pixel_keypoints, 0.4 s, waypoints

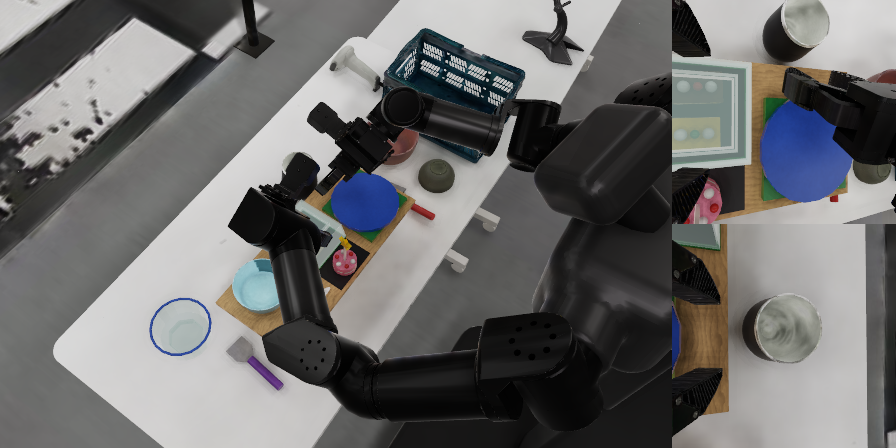R -15 -106 1473, -34 25 91, 58 -70 41, 60. L -64 2 1360, 29 9 95, 81 51 -30, 98. Camera 1332, 0 -51 -86

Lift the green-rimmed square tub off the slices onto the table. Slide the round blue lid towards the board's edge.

R518416504490458505508427503 L451493500481512507460492493
